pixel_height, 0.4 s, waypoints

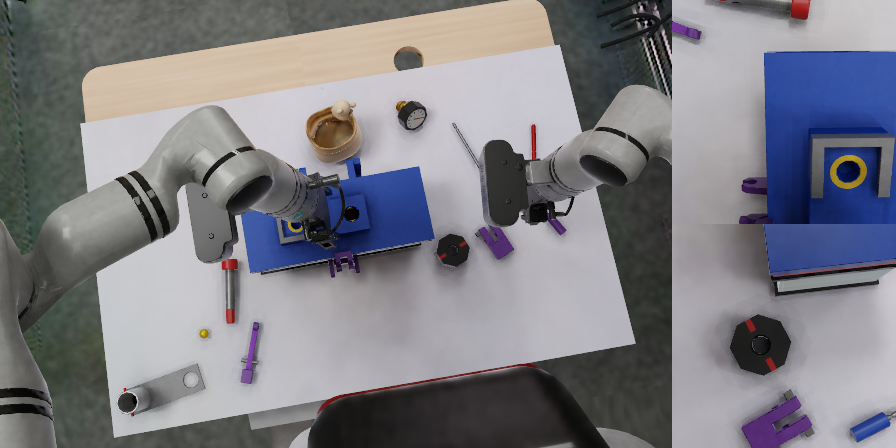R 268 892 201, -1 100 6, -8 -6 100, 26. L -12 837 166, 26 97 6, -18 -1 98, 57. Camera 984, 0 98 18, 100 0 0

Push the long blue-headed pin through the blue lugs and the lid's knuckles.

R519199076500588497501 L327214146500500500499
